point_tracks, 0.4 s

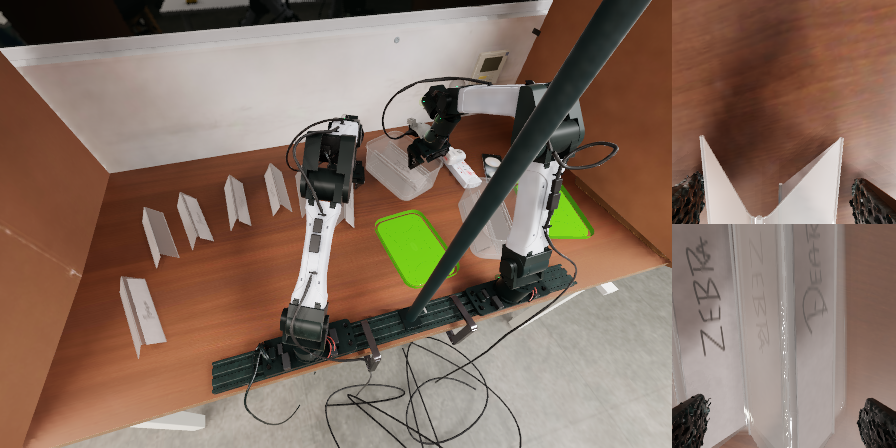R 274 -202 897, -15 44 88, 86 -38 33, 72. L 31 -131 930, 0 46 89, 100 2 -1, 67. Camera 667, 0 -61 -79
0: (437.8, 134.8, 0.791)
1: (409.4, 166.1, 0.881)
2: (430.8, 157.6, 0.912)
10: (346.3, 161.6, 0.824)
11: (358.1, 185.5, 0.930)
12: (332.3, 185.0, 0.931)

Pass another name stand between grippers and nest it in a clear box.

0: (436.0, 136.5, 0.792)
1: (408.7, 168.0, 0.883)
2: (430.1, 158.8, 0.913)
10: (345.2, 164.1, 0.827)
11: (355.7, 188.3, 0.931)
12: (332.9, 187.9, 0.932)
